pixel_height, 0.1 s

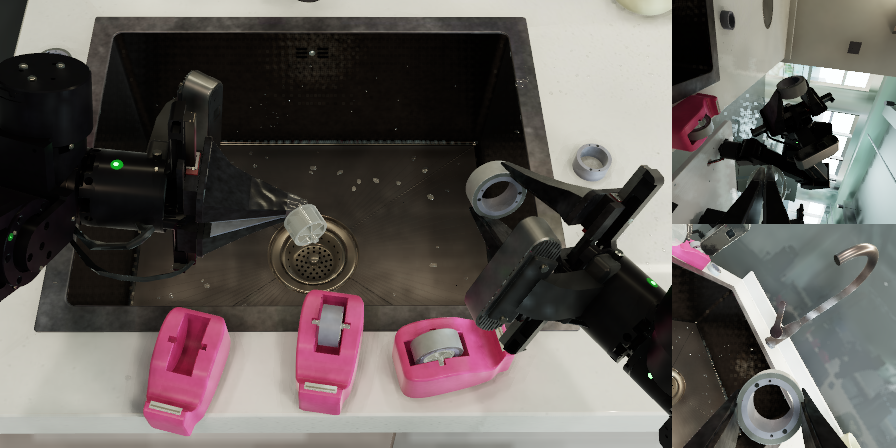R 131 514 330, -58 7 81, 45 -80 40, 42. L -34 512 319, 99 13 -3, 13 -99 10, 3. Camera 686, 1 86 51, 100 -1 0

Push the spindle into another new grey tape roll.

R443239177531473485489 L286208175500500500497
